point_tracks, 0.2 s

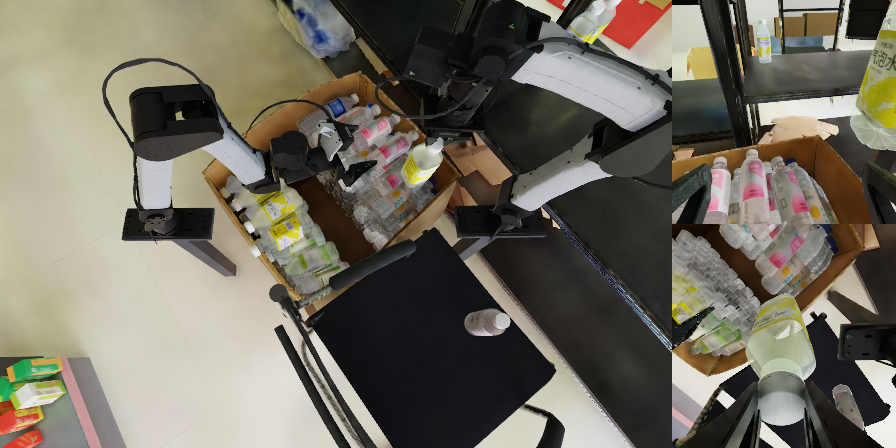R 190 -160 687, -6 30 95, 100 5 5, 30. L 59 -179 831, 91 -34 25, 41 87 -29, 97. Camera 829, 0 -33 -94
0: (461.4, 99.7, 0.573)
1: (423.6, 138.8, 0.685)
2: (449.6, 140.4, 0.688)
10: (313.6, 161.6, 0.801)
11: (373.0, 166.7, 0.814)
12: (351.1, 125.7, 0.848)

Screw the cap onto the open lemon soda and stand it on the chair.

0: (473.1, 122.1, 0.562)
1: (434.3, 159.1, 0.673)
2: (455.2, 161.6, 0.675)
10: (310.6, 162.9, 0.805)
11: (369.6, 167.5, 0.821)
12: (346.6, 127.2, 0.856)
